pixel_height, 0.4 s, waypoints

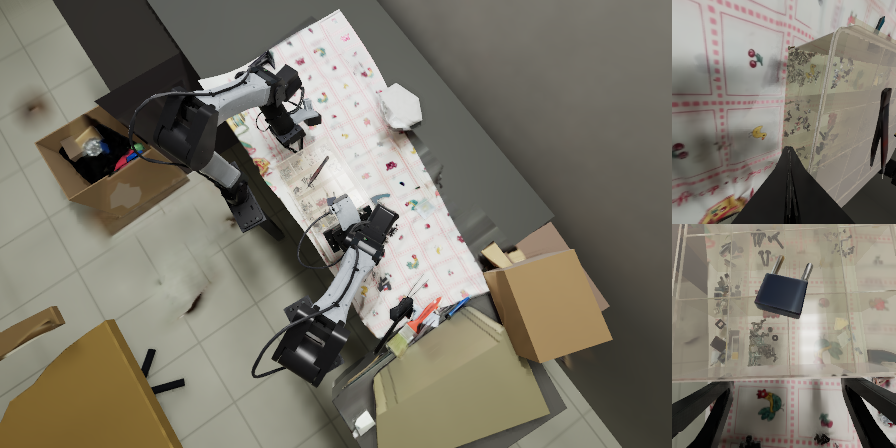R 21 948 182, -30 82 48, 85 0 53, 95. L -107 947 391, 36 85 -39, 50 -53 -69, 0. Camera 1016, 0 98 18, 100 0 0

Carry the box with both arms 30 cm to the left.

R312173112514494512501 L289120088493505481500
